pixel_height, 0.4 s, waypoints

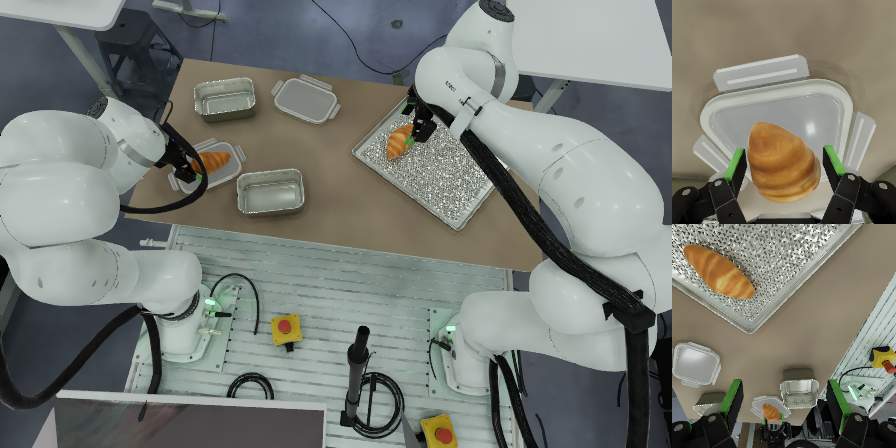R 188 804 592, -28 96 -1, 3 -1 -100, 83. L -394 1034 613, 36 93 12, -33 0 94, 76. Camera 1060, 2 92 39, 100 -2 0

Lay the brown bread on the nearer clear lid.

R406128257500500500500 L192162055500500500508
